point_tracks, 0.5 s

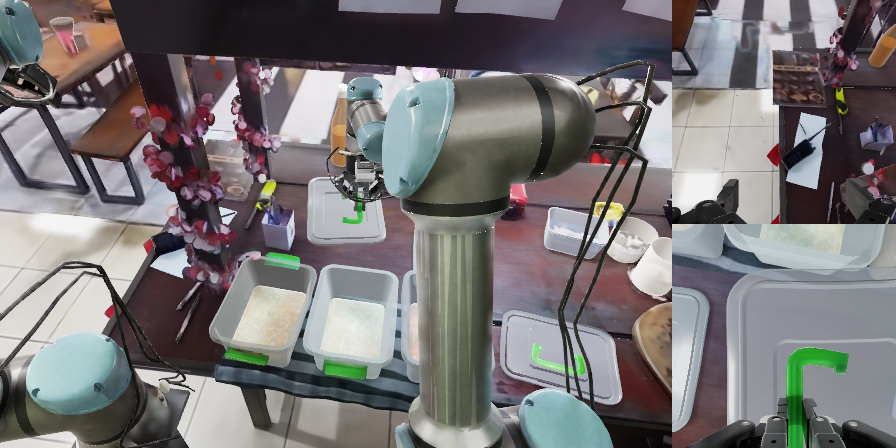R 60 -48 1095, 0 73 68, -100 2 -2, 14. L -531 -214 768, 8 31 95, 99 8 -11, 88. Camera 899, 0 -72 -69
0: (361.7, 165.8, 1.013)
1: (366.5, 204.8, 1.096)
2: (352.9, 205.0, 1.095)
10: (-23.2, 56.6, 0.654)
11: (63.4, 104.1, 0.762)
12: (7.4, 101.0, 0.774)

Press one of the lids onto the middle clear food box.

0: (370.0, 210.8, 0.892)
1: (371.3, 251.0, 0.974)
2: (362.4, 250.4, 0.975)
